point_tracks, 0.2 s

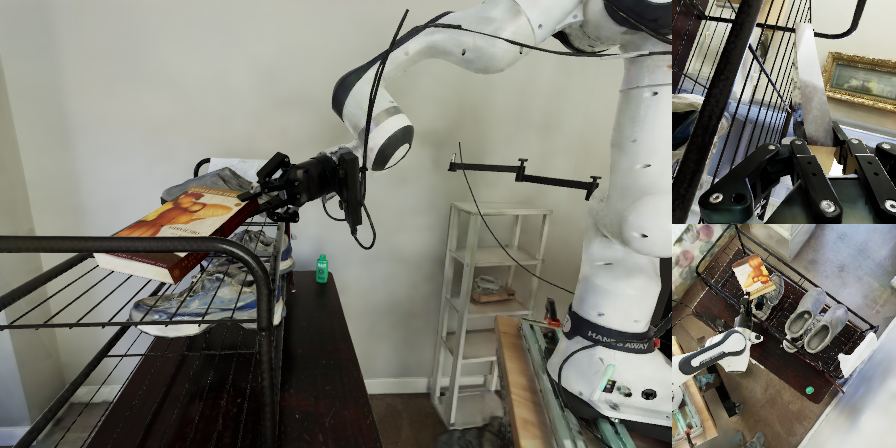R -148 -32 549, -78 39 -49, -9 -84 -53, 26. Camera 510, 5 -96 -27
0: (306.3, 181.7, 0.608)
1: (251.1, 216.8, 0.561)
2: (244.7, 192.9, 0.536)

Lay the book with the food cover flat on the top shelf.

0: (301.8, 184.3, 0.609)
1: (244.3, 212.2, 0.553)
2: (241.6, 201.8, 0.542)
